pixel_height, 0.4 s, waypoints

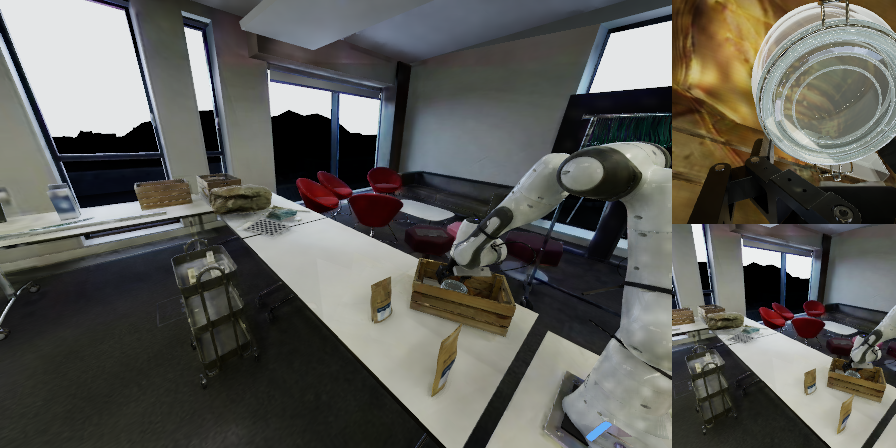R 525 631 865, 0 98 20, -100 -1 3, 87. Camera 703, 0 37 93, 100 -1 0

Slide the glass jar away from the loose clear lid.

R455288074500531499499
